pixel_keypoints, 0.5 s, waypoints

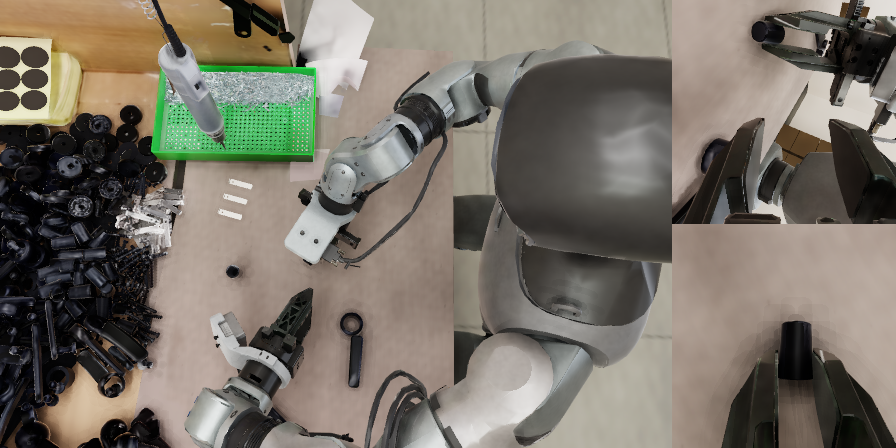R -30 38 757, -28 64 71, -84 -52 13, 16. L -37 105 678, 45 -68 57, 5 -62 -78, 38. Camera 756, 0 -24 -97

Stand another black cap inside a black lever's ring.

R508443470482539466471527462 L425746494471607494466639500
